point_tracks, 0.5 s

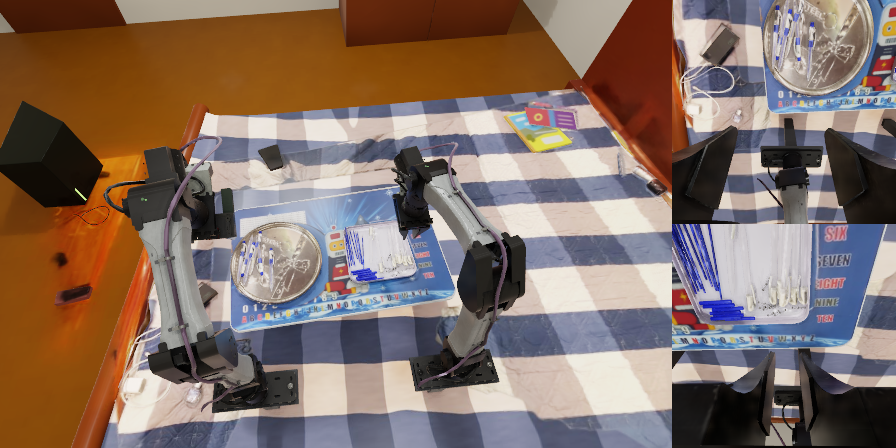R 193 25 950, -1 38 93, 99 -9 5, 24. L -272 25 778, -1 9 100, 100 -9 2, 87. Camera 981, -2 -53 -85
0: (418.6, 215.5, 0.839)
1: (400.4, 234.3, 0.949)
2: (416.5, 232.8, 0.951)
10: (189.2, 231.5, 0.658)
11: (235.9, 233.1, 0.779)
12: (186.8, 237.7, 0.777)

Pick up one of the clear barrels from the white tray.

0: (392.6, 220.1, 0.916)
1: (380.0, 241.7, 1.020)
2: (394.8, 240.8, 1.020)
